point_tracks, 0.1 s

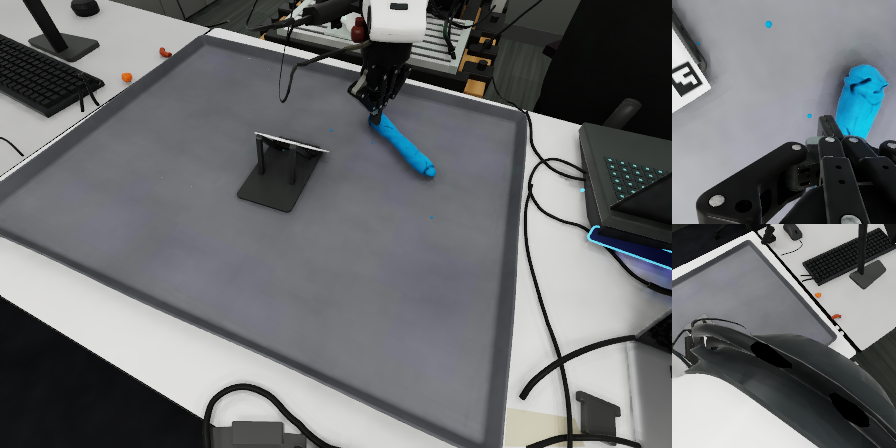R 70 -191 574, -3 55 84, 74 -55 38, 0. Camera 418, 2 -56 -83
0: (385.4, 49.7, 0.474)
1: (371.1, 119.4, 0.570)
2: (378.9, 114.7, 0.578)

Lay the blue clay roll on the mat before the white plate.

0: (387.6, 50.9, 0.475)
1: (364.8, 124.9, 0.564)
2: (388.3, 110.8, 0.587)
